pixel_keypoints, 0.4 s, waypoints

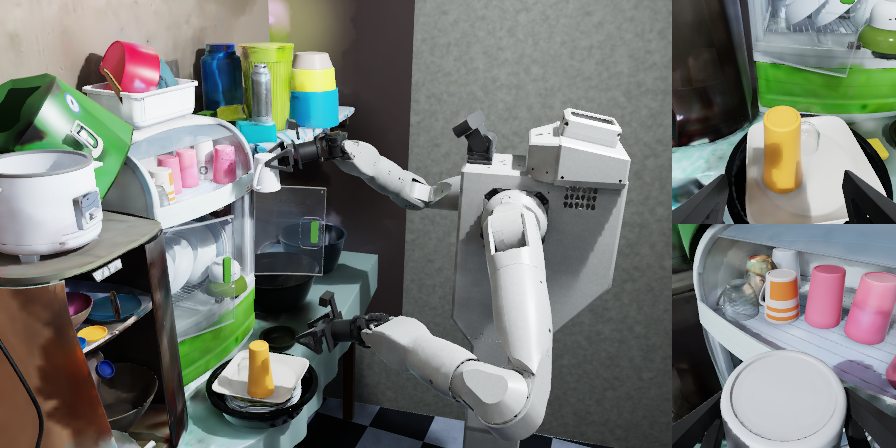R -199 -185 1814, -96 23 -15, -23 -34 91, 69. L -78 281 1618, -88 12 46, 41 -31 86, 70. Base. Head -7 36. Camera 1116, 0 -94 -34

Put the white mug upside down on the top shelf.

R469384500430400504427391497 L512661498480651500462677496 B500500500
